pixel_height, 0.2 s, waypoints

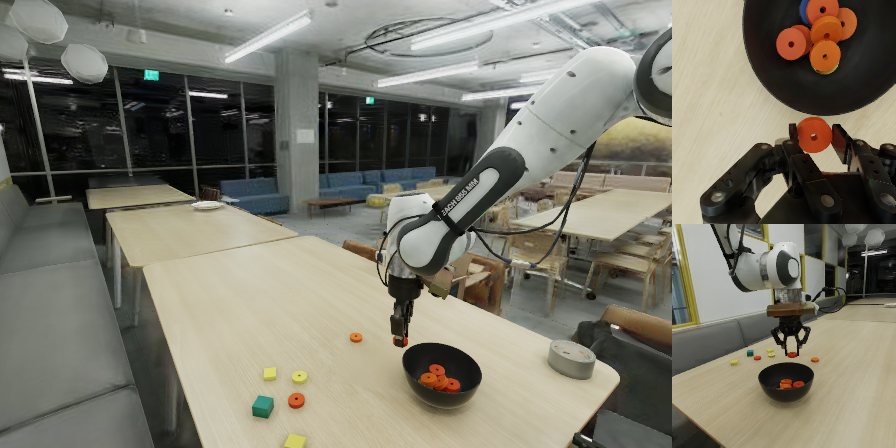R 159 448 686, 2 100 1, -42 2 -91, 35. Camera 550, 0 24 97, 100 -1 0

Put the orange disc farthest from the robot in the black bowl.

R425341115499500501465
